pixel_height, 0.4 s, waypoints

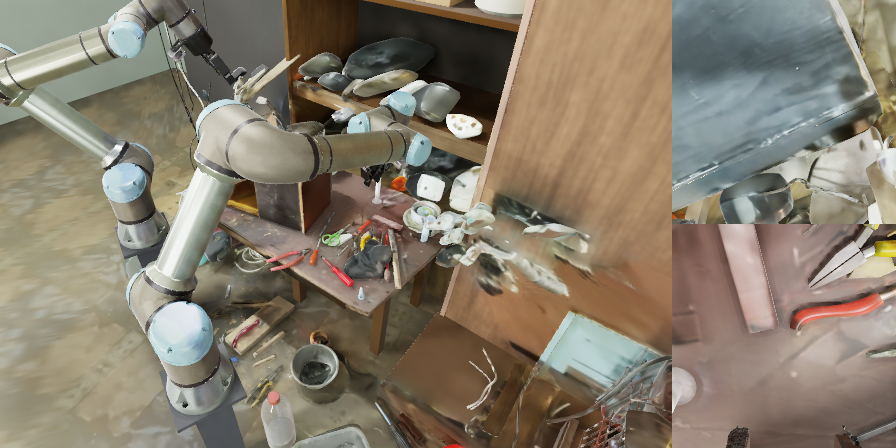R 125 783 1123, -19 96 20, -74 0 -67, 39. L -330 510 1274, 42 87 26, -54 1 84, 88. Camera 947, 1 65 76, 100 -1 0

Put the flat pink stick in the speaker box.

R390203096500471500499
